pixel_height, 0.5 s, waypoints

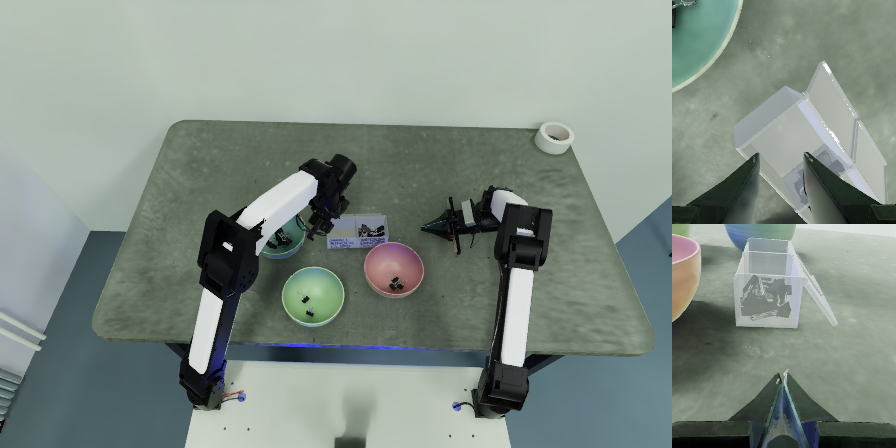R 257 895 600, -97 25 3, 2 -7 100, 0. L -3 821 570, 6 97 24, 54 -23 81, 26. Camera 922, 1 83 56, 100 -1 0

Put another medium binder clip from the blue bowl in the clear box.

L300223100491541515506
